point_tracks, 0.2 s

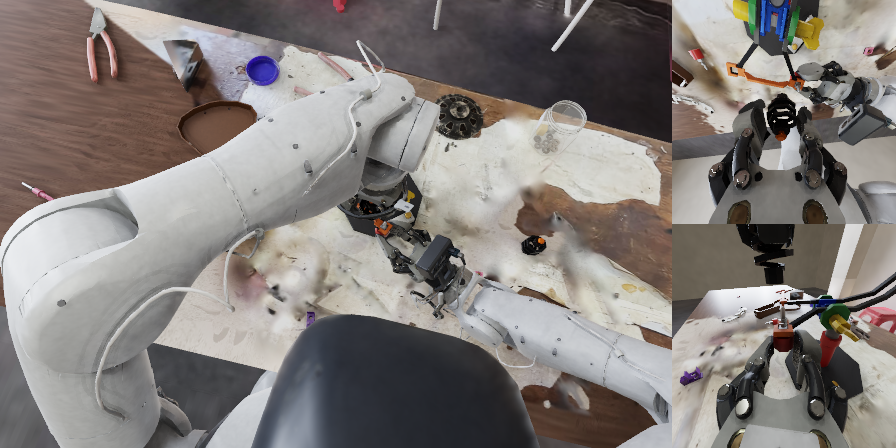R 92 14 772, -78 -61 11, 62 -75 24, 26. L 59 -29 676, 2 31 95, 92 36 -14, 40. Camera 868, 0 -32 -95
0: (436.0, 270.7, 0.759)
1: (377.4, 240.5, 0.766)
2: (391.7, 222.1, 0.777)
10: (376.5, 175.8, 0.562)
11: (388.6, 212.9, 0.672)
12: (354.6, 199.9, 0.680)

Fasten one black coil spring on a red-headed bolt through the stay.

0: (435.9, 270.9, 0.759)
1: (378.8, 238.7, 0.767)
2: (390.3, 224.0, 0.776)
10: (383.2, 178.9, 0.566)
11: (382.7, 211.2, 0.678)
12: (371.4, 206.9, 0.681)
